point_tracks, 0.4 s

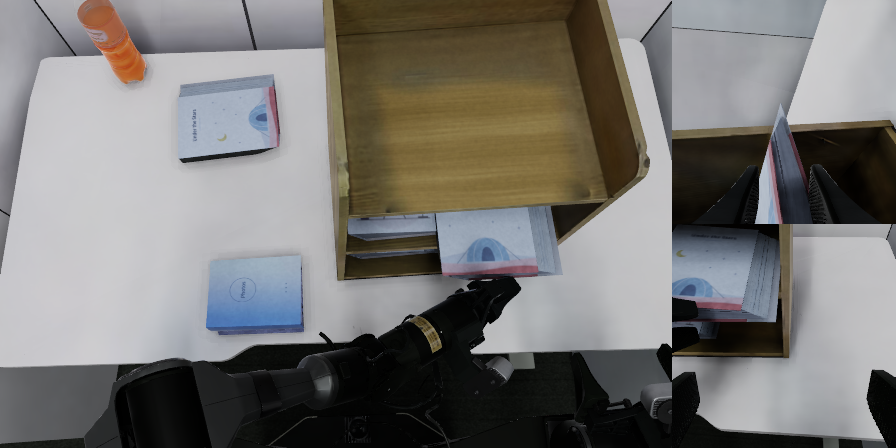R 340 162 676, -9 -65 75, 100 -9 4, 99. L 225 94 766, 83 -35 44, -22 51 83, 28. Camera 957, -2 -32 -95
0: (677.8, 457.9, 0.586)
1: (574.0, 365.6, 0.674)
2: (672.2, 355.9, 0.679)
10: (436.7, 332.3, 0.714)
11: (495.9, 300.9, 0.786)
12: (512.4, 286.3, 0.746)

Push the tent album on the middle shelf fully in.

0: (677.8, 457.8, 0.586)
1: (574.1, 365.6, 0.674)
2: (672.3, 355.9, 0.679)
10: (433.1, 301.4, 0.725)
11: (492.6, 271.5, 0.795)
12: (507.8, 256.4, 0.756)
